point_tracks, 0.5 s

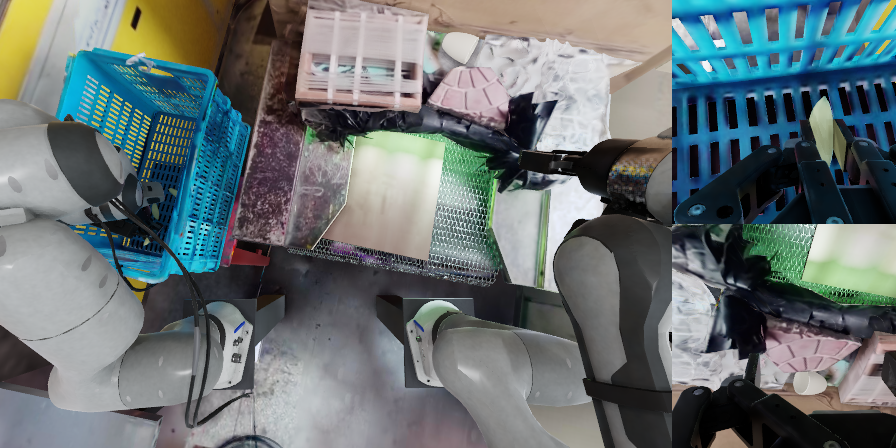R 358 -114 506, -1 -33 94, -100 -2 -2, 88. L -600 41 954, -18 62 76, -95 -32 4, 19. Camera 867, 2 -15 -99
0: (609.1, 167.5, 0.393)
1: (578.2, 157.6, 0.507)
2: (515.8, 156.1, 0.505)
10: (135.9, 212.4, 0.862)
11: (142.7, 234.8, 0.954)
12: (154.0, 238.7, 0.953)

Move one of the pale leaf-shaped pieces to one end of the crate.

10: (135.7, 212.4, 0.862)
11: (140.2, 233.9, 0.955)
12: (156.8, 239.5, 0.953)
